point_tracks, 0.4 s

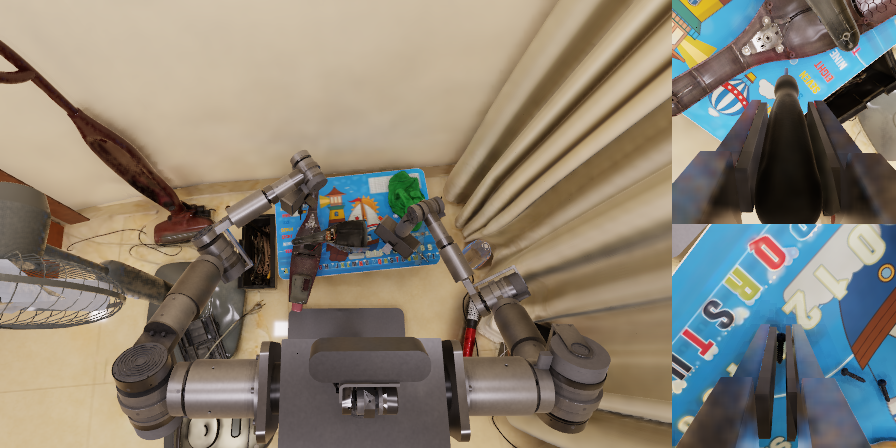R 191 94 1454, -16 42 90, -75 -64 17, 4. L -117 -66 1319, -8 35 93, -58 75 -33, 18. Camera 1448, 0 -32 -95
0: (397.2, 236.9, 1.347)
1: (390.0, 251.6, 1.452)
2: (385.1, 247.4, 1.456)
10: (301.1, 188.8, 1.207)
11: (297.8, 208.4, 1.313)
12: (304.6, 200.2, 1.325)

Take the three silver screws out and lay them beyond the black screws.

0: (392.4, 227.8, 1.368)
1: (381.6, 244.3, 1.468)
2: (378.7, 239.9, 1.473)
10: (301.0, 188.8, 1.207)
11: (299.4, 206.5, 1.316)
12: (303.0, 202.1, 1.322)
